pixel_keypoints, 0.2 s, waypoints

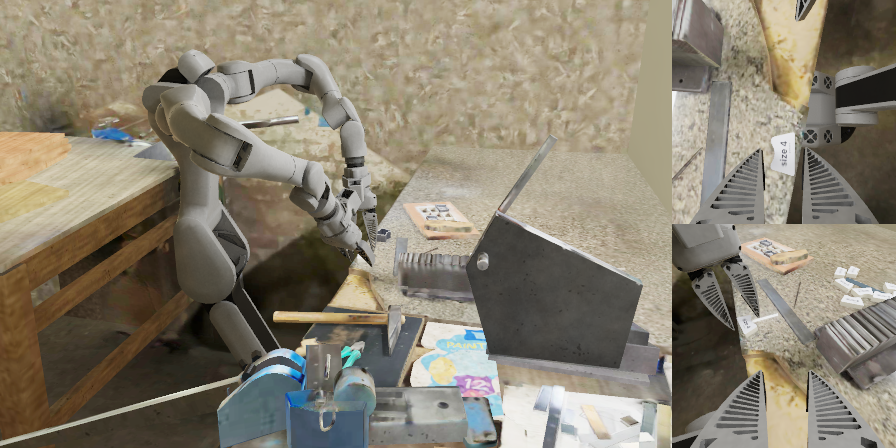R 66 92 1892, 37 52 77, 82 20 -54, 56. L 77 70 2077, 9 98 16, -99 8 9, 51. Camera 812, 0 -94 -34

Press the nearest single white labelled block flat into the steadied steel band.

R508518500514547499536556501 L523479501513541501541538500
